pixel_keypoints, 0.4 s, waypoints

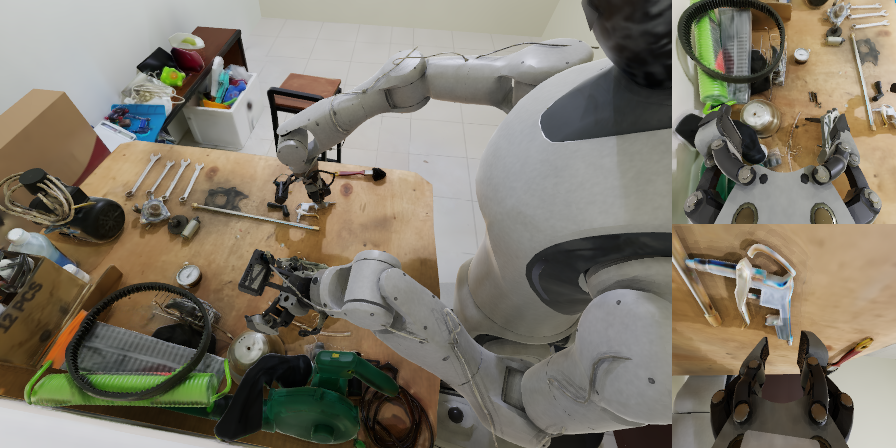R -42 -73 1004, 27 56 78, -4 -81 59, 40. L -141 137 616, -80 16 57, 24 -80 55, 120. Camera 812, 0 -57 -82

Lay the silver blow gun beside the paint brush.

R473434513486474526486466502 L475601500442556503414658498
